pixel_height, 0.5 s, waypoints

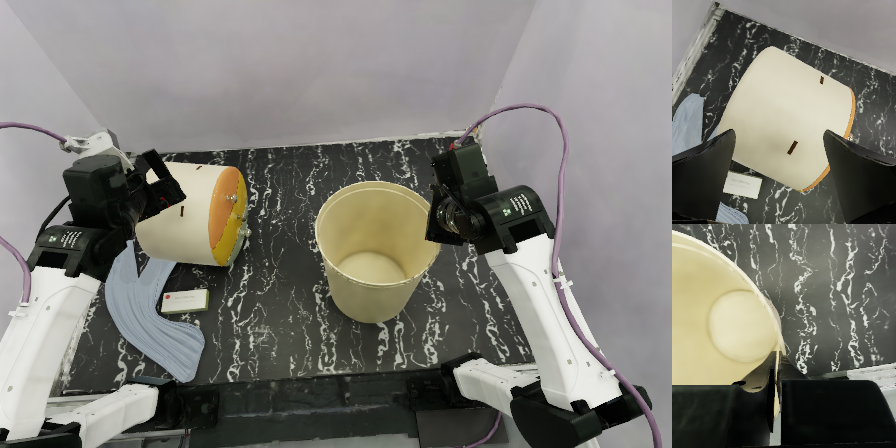R 186 586 344, 4 81 58, 99 5 -13, 4. L -360 562 419, -23 45 86, 92 -19 35, 91. Camera 869, 0 85 52, 100 1 0

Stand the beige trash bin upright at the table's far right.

R452194318512510504496 L152192307
